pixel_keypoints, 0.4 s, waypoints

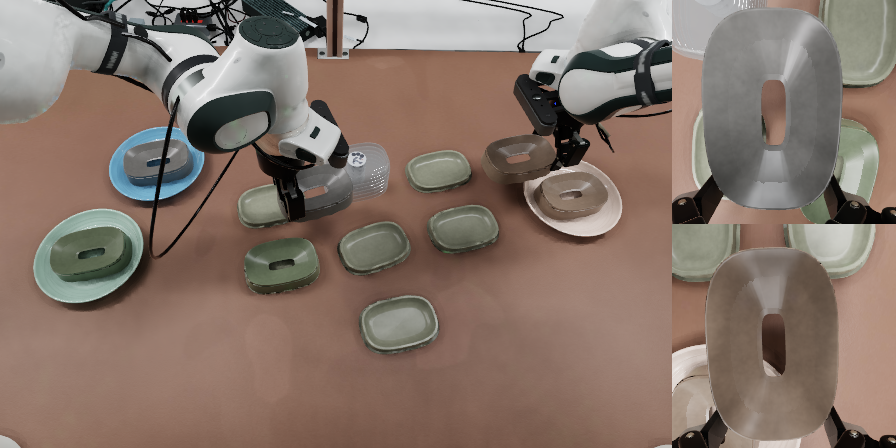R 425 -144 928, 2 52 85, -22 -83 51, 81. L -91 -42 830, -3 51 86, 35 81 -47, 83. Camera 802, 1 -51 -86

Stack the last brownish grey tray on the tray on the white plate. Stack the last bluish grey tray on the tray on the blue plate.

R788350471767440477743387471 L393382513410474515400418508
